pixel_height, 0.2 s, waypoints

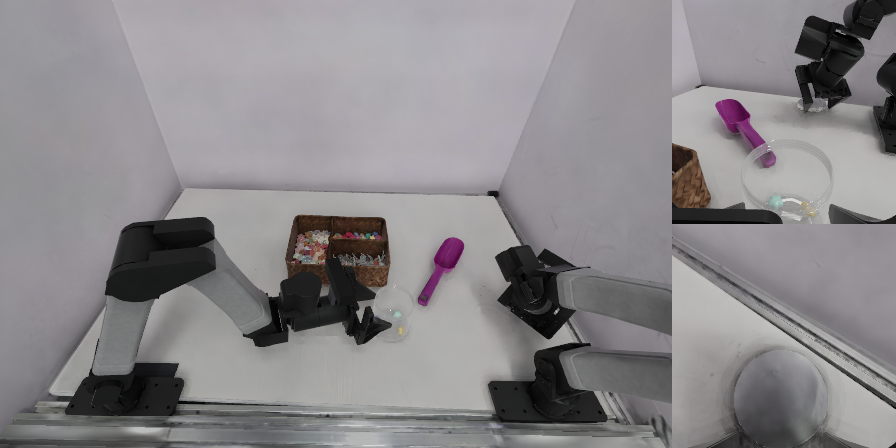R 451 664 426, 59 71 39, 57 -2 -82, 72. L 97 607 406, 95 10 30, 30 1 -96, 73. Camera 678, 0 66 75, 100 -1 0

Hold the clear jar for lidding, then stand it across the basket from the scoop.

R529319007498503500502 L383313063499500502499
